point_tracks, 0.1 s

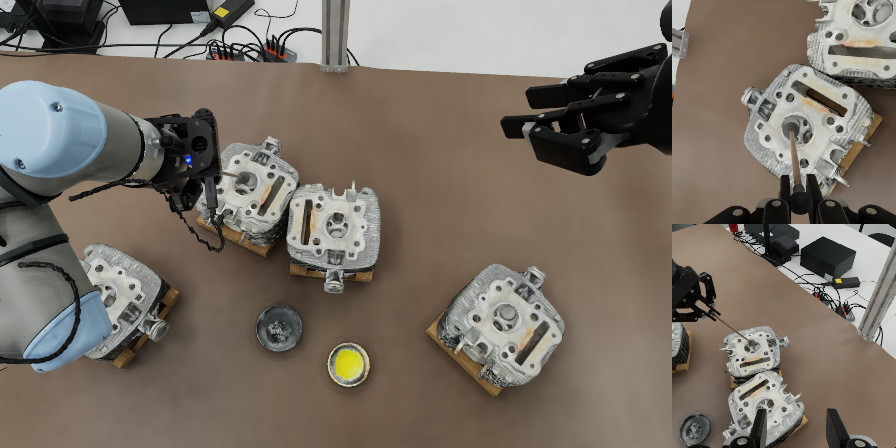R 180 -106 407, -55 -16 82, 66 -68 31, 43. L -204 -84 655, 13 -3 99, 11 99 1, 15. Camera 846, 3 -40 -92
0: (680.2, 102.9, 0.308)
1: (508.8, 132.6, 0.397)
2: (544.0, 92.4, 0.417)
10: (158.9, 159.3, 0.536)
11: (202.9, 180.3, 0.655)
12: (200.2, 157.5, 0.655)

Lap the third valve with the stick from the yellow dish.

0: (680.1, 102.9, 0.308)
1: (508.7, 132.6, 0.397)
2: (544.0, 92.4, 0.417)
10: (163.3, 160.5, 0.543)
11: (205.7, 176.3, 0.662)
12: (204.2, 163.3, 0.661)
